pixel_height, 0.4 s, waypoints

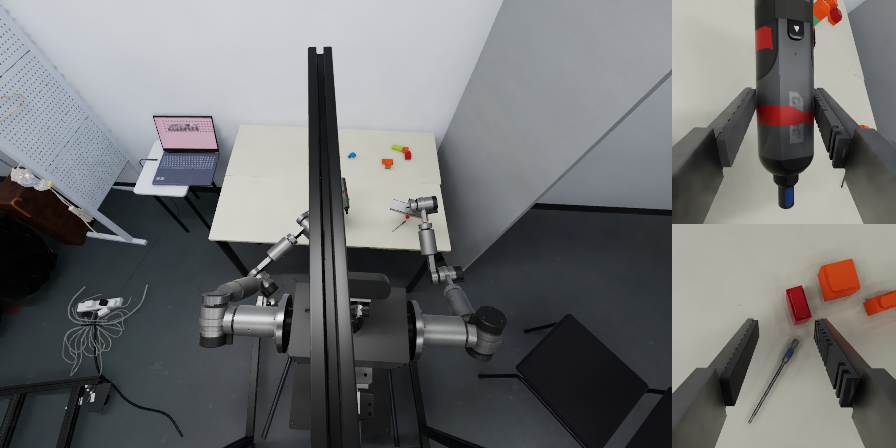R 345 1255 760, 16 88 44, 94 0 -34, 35. L 41 1214 798, 57 53 63, 75 -65 -13, 35. Camera 1338, 0 87 48, 100 0 0

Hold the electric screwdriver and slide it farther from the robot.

R407213080500500500501 L345201128502502499465
